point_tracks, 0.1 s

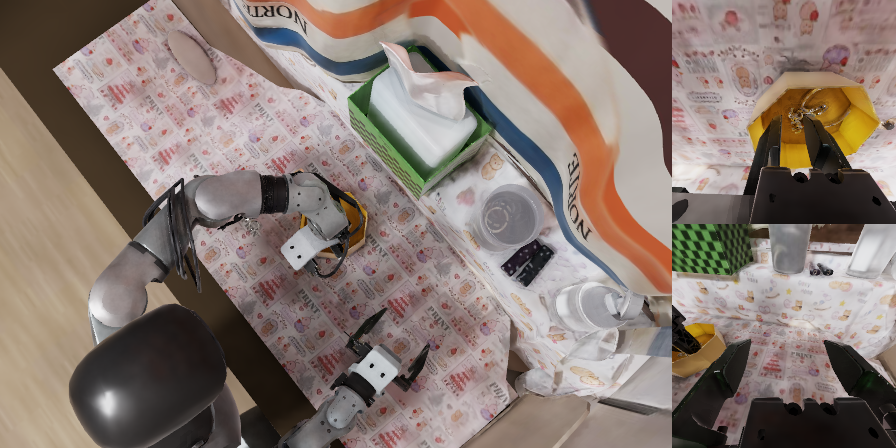R 109 174 934, 63 -66 41, 76 64 -12, 82. L -5 19 1056, 5 16 99, -61 -78 16, 23. Camera 1072, 0 -19 -98
0: (357.9, 389.9, 0.885)
1: (379.3, 310.9, 0.940)
2: (428.1, 352.9, 0.928)
10: (329.6, 224.0, 0.938)
11: (326.2, 225.3, 1.060)
12: (340.7, 243.8, 1.053)

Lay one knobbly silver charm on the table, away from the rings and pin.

0: (357.9, 390.0, 0.885)
1: (379.4, 311.0, 0.940)
2: (428.1, 353.0, 0.928)
10: (329.6, 222.6, 0.937)
11: (326.2, 223.3, 1.059)
12: (340.8, 242.2, 1.053)
